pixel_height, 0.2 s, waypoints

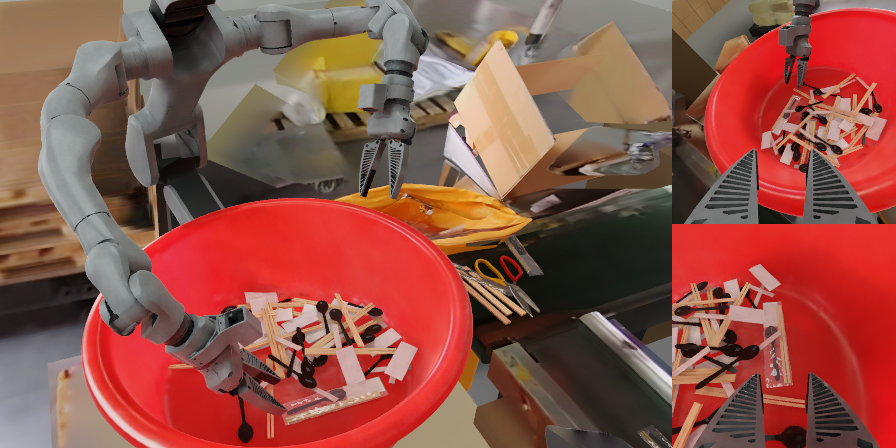R -112 845 678, 57 81 14, 24 0 -97, 61. L 89 597 993, -17 77 -61, -75 30 59, 67. Camera 927, 0 56 83, 100 0 0

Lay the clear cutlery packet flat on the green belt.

R276395076500500500502 L379191330500500500501
